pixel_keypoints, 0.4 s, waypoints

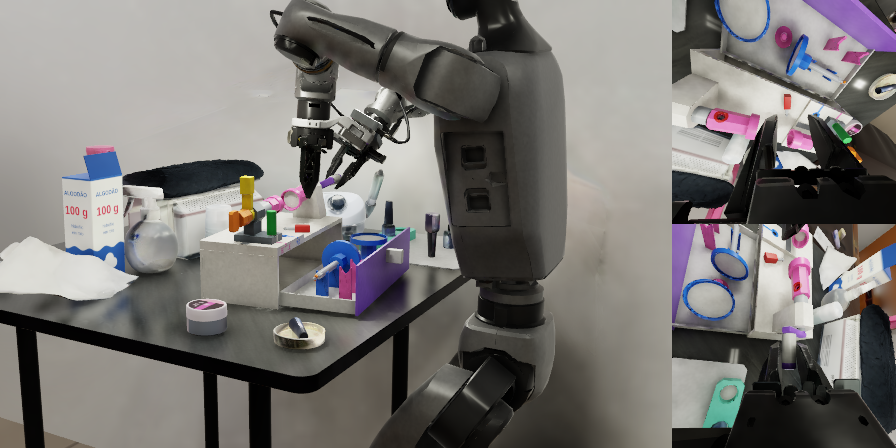R -3 -74 1332, -56 79 -27, -83 -53 17, 16. L -42 -52 1180, -8 98 16, 7 16 -98, 32. Camera 340, 1 -98 -21

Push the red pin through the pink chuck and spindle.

R523345504489429504475415504 L477328500470451502470445498
